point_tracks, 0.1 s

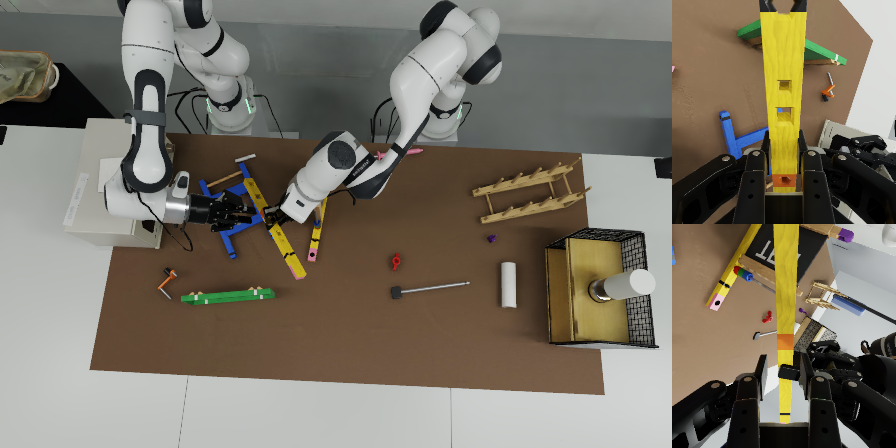R -232 -23 1207, 87 11 48, 43 -67 -61, 34. L -169 1 1215, -53 45 71, -77 9 -63, 25. Camera 1449, 0 -27 -96
0: (204.1, 209.8, 1.149)
1: (246.3, 222.2, 1.224)
2: (252.6, 208.5, 1.191)
10: (294.2, 202.7, 1.130)
11: (266.1, 225.1, 1.201)
12: (280.4, 223.6, 1.230)

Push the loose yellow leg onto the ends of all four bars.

0: (202.4, 206.6, 1.137)
1: (245.1, 220.1, 1.210)
2: (251.4, 205.7, 1.178)
10: (293.9, 202.8, 1.129)
11: (269.9, 224.7, 1.209)
12: (276.2, 224.1, 1.221)
